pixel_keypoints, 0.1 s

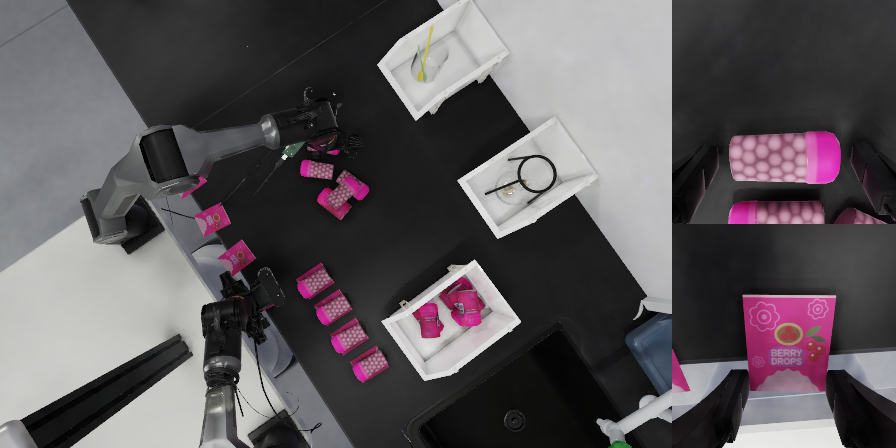R -189 177 911, 0 9 100, 52 85 -7, 52. L -25 -181 933, 2 -1 100, 99 16 -2, 92. Camera 935, 0 -7 -100

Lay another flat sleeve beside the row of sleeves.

R412611458415583463431622464 L486365503515388503464376503
